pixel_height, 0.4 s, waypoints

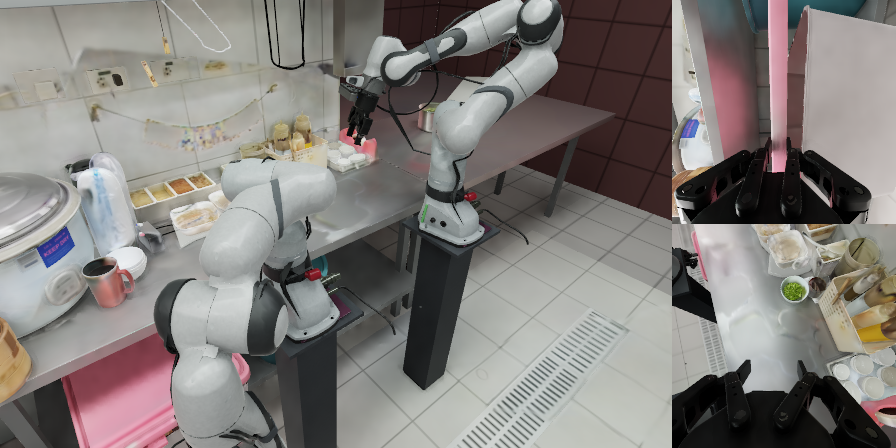R 61 541 1364, -32 94 -10, -31 0 95, 77. L -396 986 574, -67 9 74, 6 100 -7, 25. Camera 1264, 0 55 83, 100 0 0

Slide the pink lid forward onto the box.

R353139722500500500499 L186426256497502496475
